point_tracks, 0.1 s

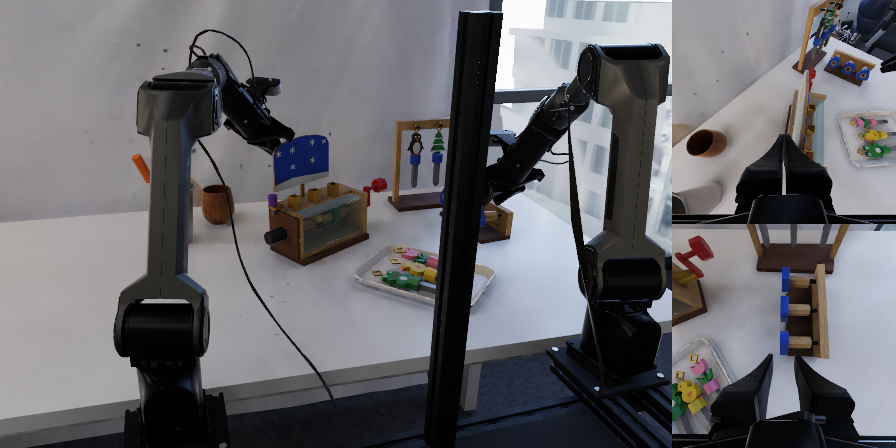R 325 -54 1186, -27 61 75, 93 -5 37, 27. L -120 -150 1137, 40 47 79, 80 23 -55, 0. Camera 528, 0 -92 -40
0: (521.1, 158.2, 1.096)
1: (482.3, 198.3, 1.177)
2: (500.6, 197.6, 1.194)
10: (244.4, 111.8, 1.042)
11: (279.9, 150.0, 1.131)
12: (272.4, 148.4, 1.142)

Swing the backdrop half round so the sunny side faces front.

0: (521.0, 158.2, 1.096)
1: (482.1, 198.4, 1.177)
2: (500.6, 197.7, 1.195)
10: (255.8, 116.8, 1.022)
11: (289.6, 154.9, 1.114)
12: (281.6, 153.4, 1.124)
